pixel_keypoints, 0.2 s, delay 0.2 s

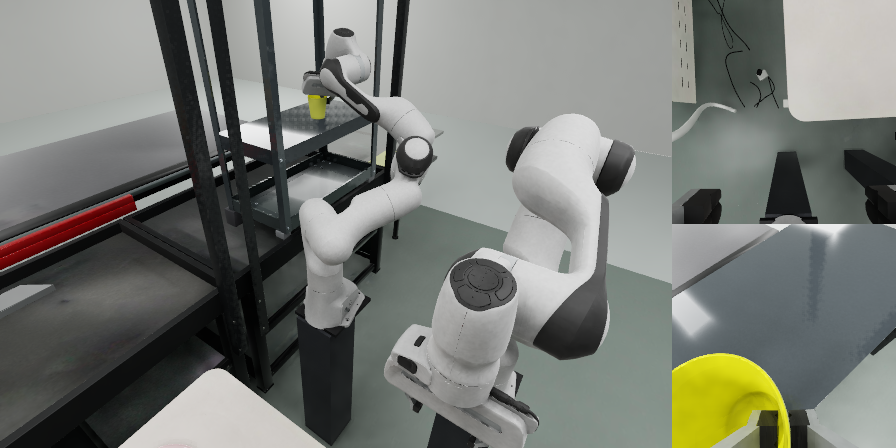R -40 -475 1418, -23 51 83, 96 -3 28, 6. L 164 299 555, 1 84 55, -79 -32 52, 78. Camera 861, 0 -84 -54

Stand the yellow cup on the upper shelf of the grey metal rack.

R492286532484323531487323528
